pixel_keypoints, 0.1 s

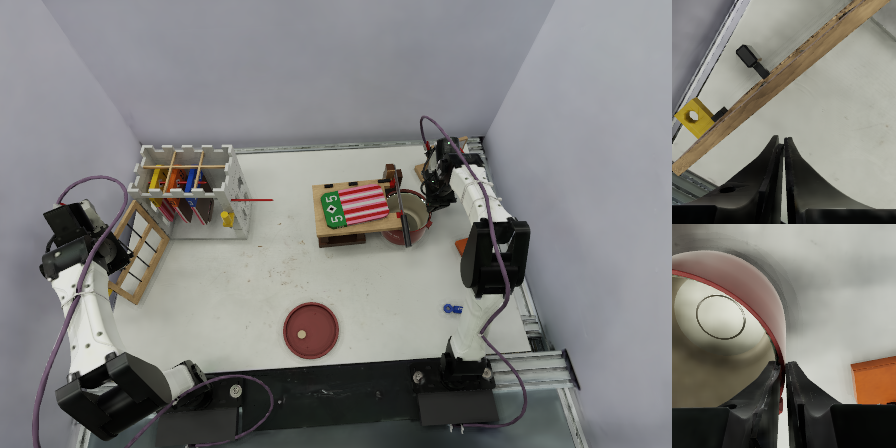R 271 -50 1047, -3 17 98, 100 -2 3, 3. L -499 87 852, -35 1 94, 78 -54 30, 0. Camera 995, -1 -49 -87

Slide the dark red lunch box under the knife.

R603451509587465508592465508 L274563500291551501281561499
